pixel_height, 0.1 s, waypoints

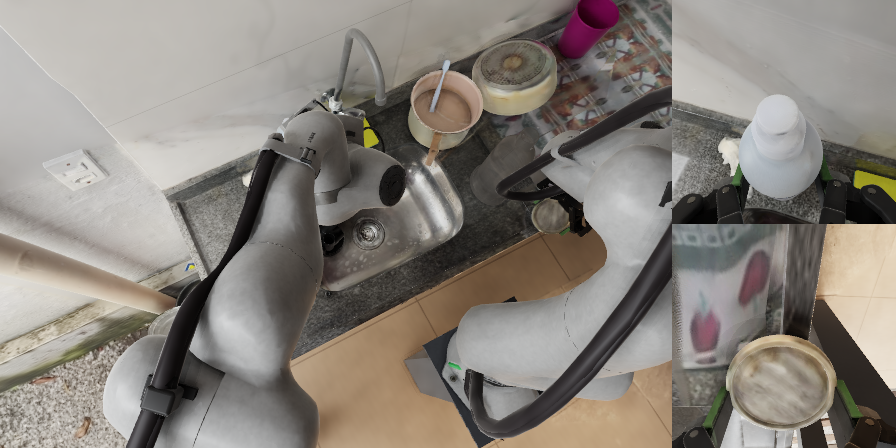R 504 1073 337, -13 98 -11, 54 -2 -84, 86. L -93 937 459, -55 65 53, 70 0 71, 56. Camera 1104, 0 96 28, 100 0 0

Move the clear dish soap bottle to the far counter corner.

R558213067502503502460 L292139204501502500461
